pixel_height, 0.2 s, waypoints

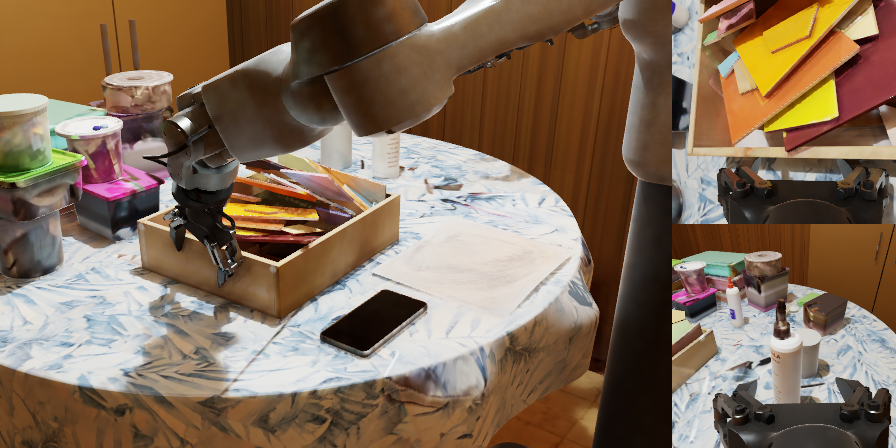R 244 308 1502, -86 49 14, 16 -1 99, 89. L -202 493 985, -18 87 45, 75 42 -51, 89. Camera 539, 0 40 92, 100 0 0

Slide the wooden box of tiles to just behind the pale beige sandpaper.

R457070231500500500501 L212259048501502499501
